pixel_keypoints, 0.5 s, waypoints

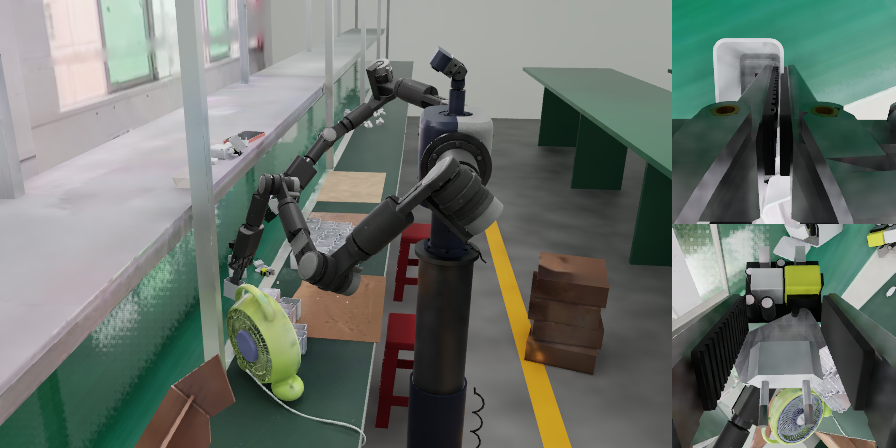R -204 -59 2076, -53 76 -37, 70 64 31, 41. L -295 167 1844, -31 82 48, 48 -30 82, 2. Camera 874, 0 -94 -34

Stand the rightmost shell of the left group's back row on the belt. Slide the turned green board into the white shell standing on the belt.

R458434499434467500444482498 L410539499401586497399588501
